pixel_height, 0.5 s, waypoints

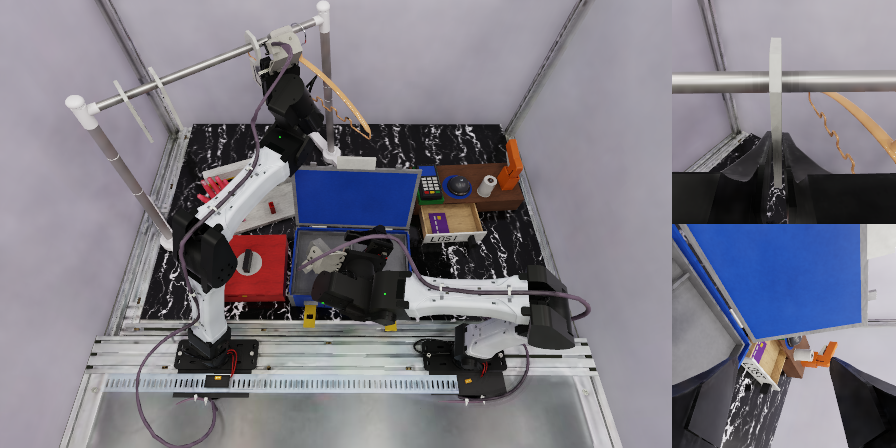R 81 726 375, -2 30 96, 30 -91 29, 76. L -156 502 671, -55 -18 82, 83 1 56, 7. Camera 947, 0 86 50, 100 0 0

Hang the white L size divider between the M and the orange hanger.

R371247202484519521463 L262071447501498499517
